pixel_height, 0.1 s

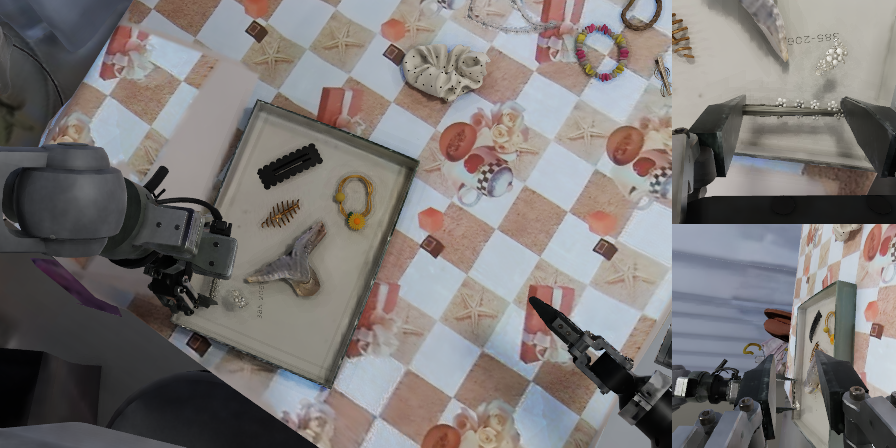R 213 955 99, -69 18 70, 31 95 7, 29. L -137 1058 145, 33 94 -9, -20 -3 -98, 62. Camera 1107, 0 98 19, 100 0 0

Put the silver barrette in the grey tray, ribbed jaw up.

R539306152500500500501 L219277042503502502489
